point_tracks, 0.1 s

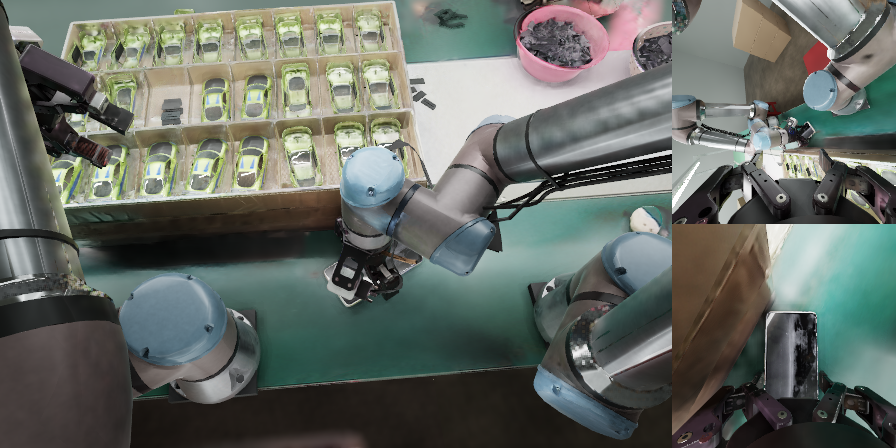R 50 85 841, 2 47 88, 55 73 -40, 87. L -234 -86 514, 78 42 46, -59 27 76, 87. Camera 788, -1 -47 -88
0: (367.2, 242.6, 0.735)
1: (347.4, 249.5, 0.863)
2: (382.2, 296.2, 0.820)
10: (-3.3, 82.3, 0.459)
11: (108.5, 162.4, 0.555)
12: (133.1, 123.1, 0.474)

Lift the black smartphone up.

0: (367.3, 242.7, 0.735)
1: (347.7, 250.0, 0.862)
2: (381.9, 295.8, 0.820)
10: (-3.4, 82.4, 0.459)
11: (108.5, 162.5, 0.555)
12: (133.0, 123.1, 0.474)
